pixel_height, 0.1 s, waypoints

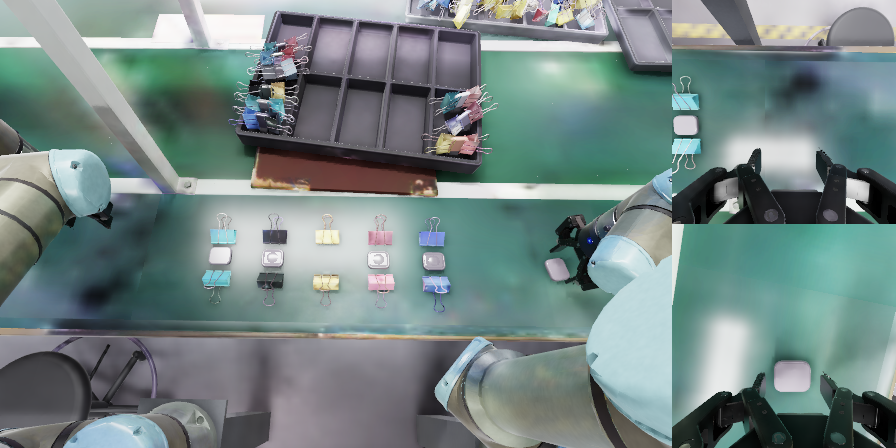R 466 742 254, 0 100 0, 18 0 -98, 65. L -462 634 305, 0 100 0, -100 0 2, 65. Camera 777, 0 90 43, 100 0 0

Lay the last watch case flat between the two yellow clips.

R562266029500501500501 L089221142500500499501
